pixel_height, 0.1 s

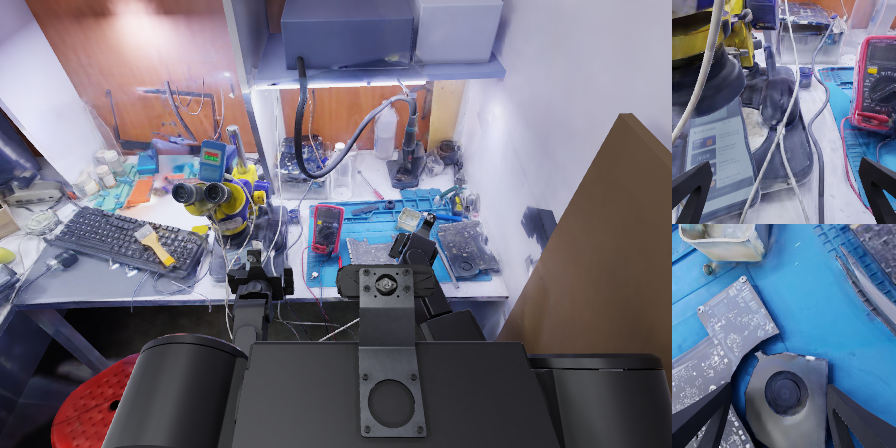R 182 836 664, 5 84 54, 88 21 -42, 64. L -187 758 576, -1 32 95, 100 0 2, 99. Camera 865, -2 73 69, 100 2 0

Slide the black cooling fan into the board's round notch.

R409256030500499501499 L266267107
